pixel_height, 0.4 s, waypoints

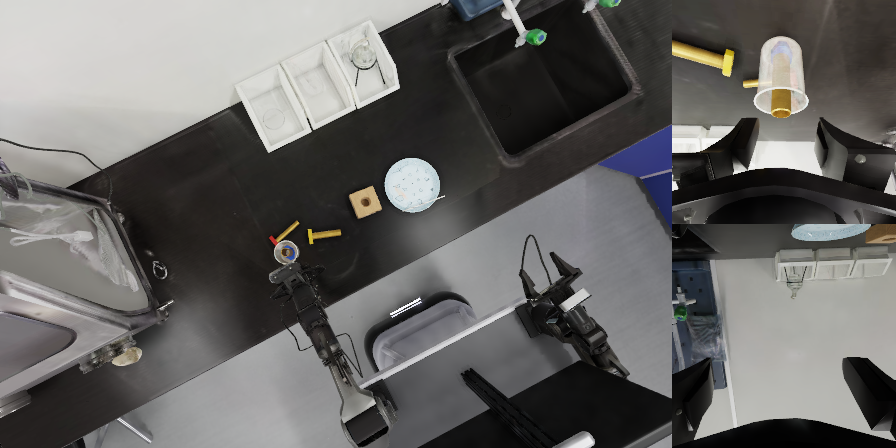R 563 1029 -21, -54 6 84, -84 -5 -53, 88. L -132 1087 -27, -33 78 54, -86 -1 -51, 49. Camera 1237, 0 100 9, 100 0 0

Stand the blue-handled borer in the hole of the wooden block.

L285253124499500499498
